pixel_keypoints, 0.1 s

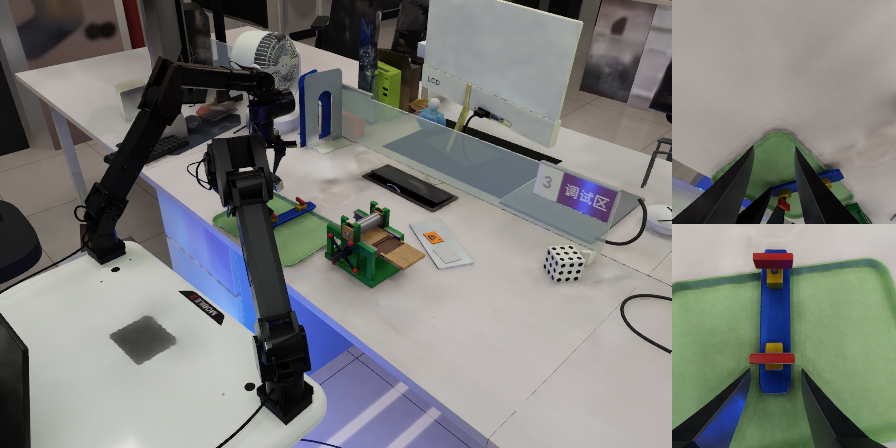R -177 -4 1327, 42 51 75, 63 44 -65, 51. L -187 -141 1459, 0 84 55, 99 -5 9, 40. Camera 754, 0 -83 -55

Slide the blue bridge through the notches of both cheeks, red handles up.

R401462504421494502435510506 L428360500444421500419423500
